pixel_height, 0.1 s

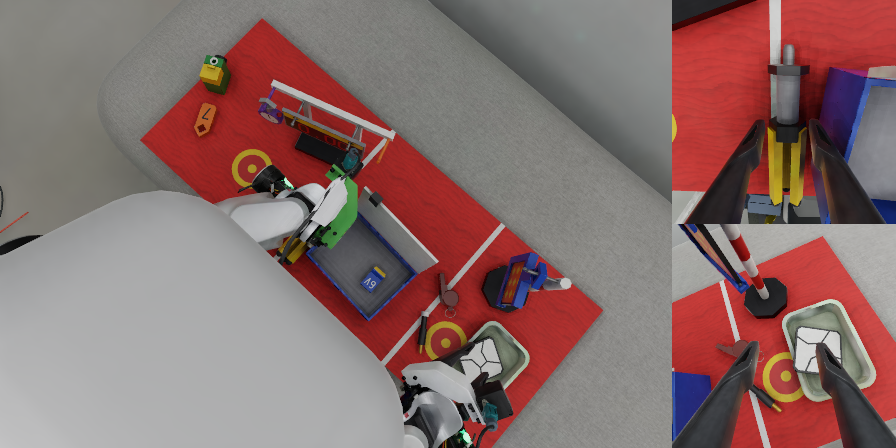R 177 666 -75, 68 59 44, 44 16 -89, 39. L -19 738 134, 17 97 20, 75 0 -67, 32. Camera 795, 0 99 15, 100 0 0

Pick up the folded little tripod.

R476365129500501501502 L323212057500500500499
